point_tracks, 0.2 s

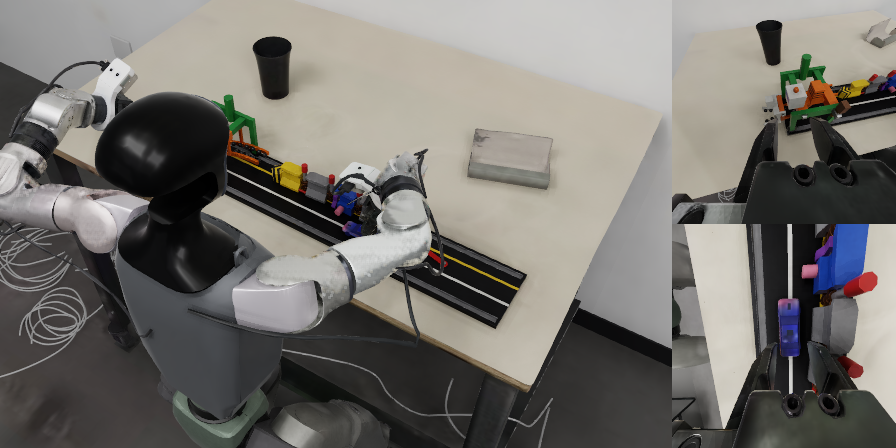R 65 8 1196, -27 50 83, 56 -62 55, 33. L -335 -196 1229, 58 -4 82, 71 51 -48, 35. Camera 923, 0 -68 -73
0: (396.1, 191.8, 1.097)
1: (365.0, 238.0, 1.182)
2: (380.9, 219.3, 1.211)
10: (92.6, 108.8, 1.132)
11: (159.2, 122.0, 1.216)
12: (141.6, 108.9, 1.243)

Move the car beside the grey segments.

0: (395.1, 190.8, 1.067)
1: (359.9, 230.5, 1.159)
2: (379.1, 213.3, 1.184)
10: (92.5, 108.9, 1.132)
11: (159.1, 122.2, 1.216)
12: (141.5, 109.0, 1.243)
